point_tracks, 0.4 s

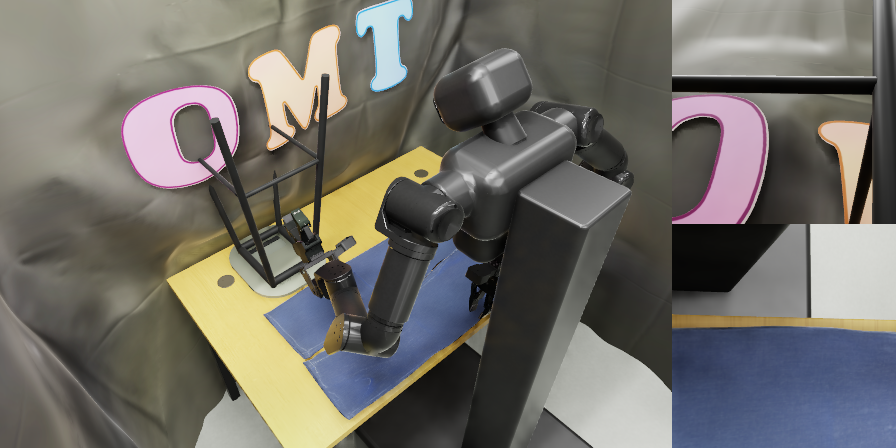R 411 250 1430, -25 86 43, -60 -49 63, 27. L -124 -27 1365, -48 -88 -3, -39 18 90, 70. Camera 1208, -7 -75 -66
0: (494.8, 276.8, 1.378)
1: (484.9, 315.8, 1.416)
2: (472.2, 305.9, 1.445)
10: (311.7, 252.5, 1.368)
11: (286.1, 217.4, 1.405)
12: (296.0, 210.9, 1.324)

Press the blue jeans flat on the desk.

0: (499.1, 244.2, 1.378)
1: (489.0, 284.1, 1.415)
2: (476.2, 274.9, 1.445)
10: (311.7, 252.5, 1.368)
11: (286.1, 217.4, 1.406)
12: (296.0, 211.0, 1.325)
